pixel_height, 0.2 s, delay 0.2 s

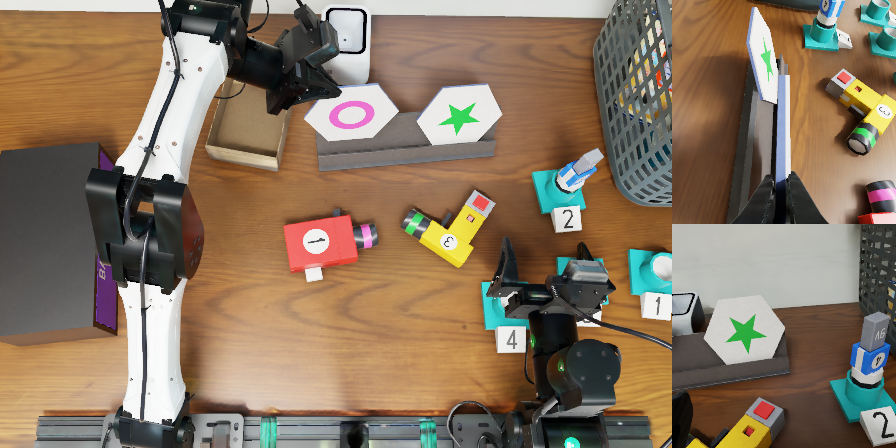R 290 718 216, 4 8 100, 100 4 -4, 98. L 5 697 444, 84 54 1, 9 -13 -99, 7. Camera 900, 2 94 33, 100 -2 0

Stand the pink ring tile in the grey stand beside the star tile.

R543249182 L339089180498500501493
